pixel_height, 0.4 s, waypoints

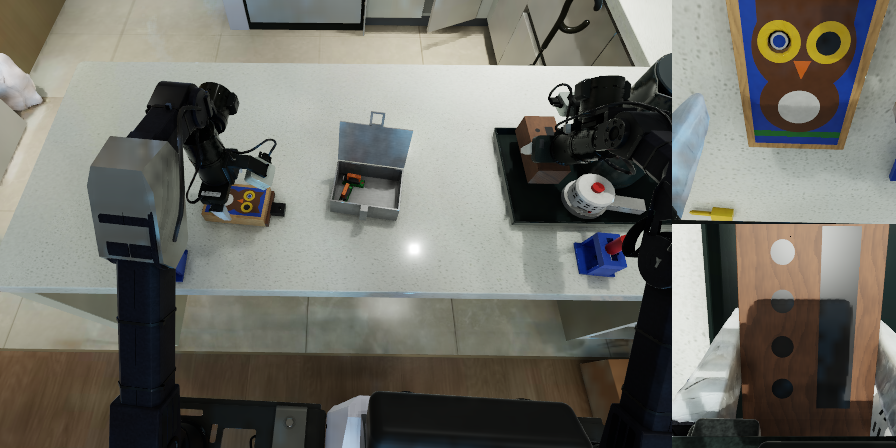R 421 628 465, 1 87 49, 100 0 -1, 62. L -202 630 368, 0 100 1, -10 1 -100, 97. Camera 691, 0 90 43, 100 0 0

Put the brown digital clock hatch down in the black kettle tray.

R543151062500500500459 L233193058499500500501
